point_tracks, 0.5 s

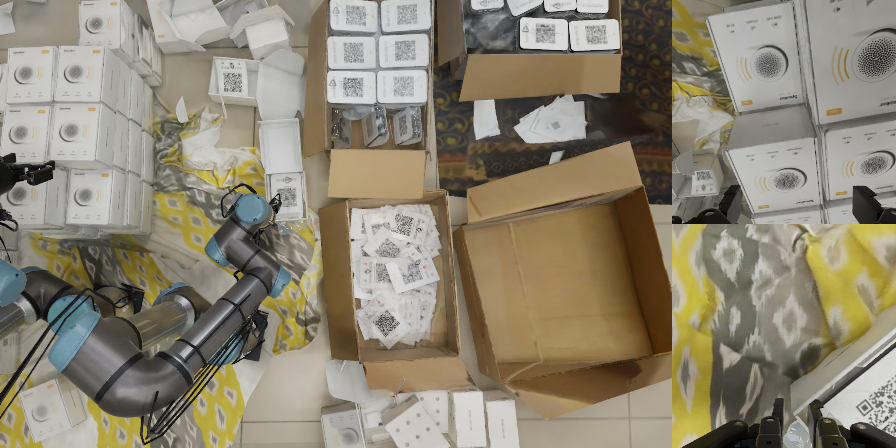R -206 -9 1451, 0 9 100, 60 -80 8, 22. L -704 -147 1109, 8 -39 92, -98 -19 0, 88. Camera 1529, 0 -10 -100
0: (262.7, 216.8, 1.332)
1: (264.3, 226.7, 1.449)
2: (272.8, 215.6, 1.453)
10: (-3.3, 176.4, 0.999)
11: (11.8, 156.7, 1.109)
12: (57.0, 165.3, 1.109)

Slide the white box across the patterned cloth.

0: (259.9, 228.9, 1.329)
1: (261.2, 237.7, 1.446)
2: (270.6, 227.1, 1.450)
